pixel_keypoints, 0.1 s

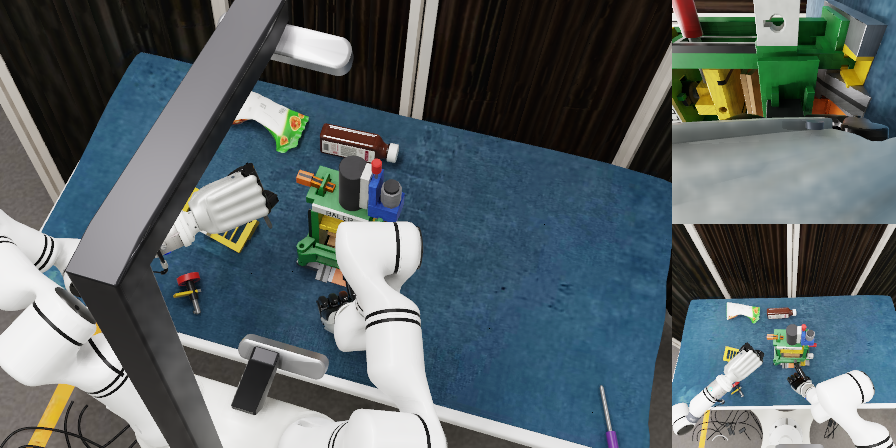R 21 91 1605, 8 -86 50, 0 50 86, 32, tips -14 76 140, -26 124 139, -27 81 80, -45 84 77, -63 89 72. L -136 -51 1475, 28 -22 93, 93 -16 -32, 14, tips 11 84 137, 24 117 135, 30 85 81, 49 88 78, 67 93 74. Camera 1502, 0 -50 -87

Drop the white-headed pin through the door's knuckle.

R507664500511568506511579494t500499500i500499500m500500500l500500500 L409492505442466506431467503i500500500r500500500
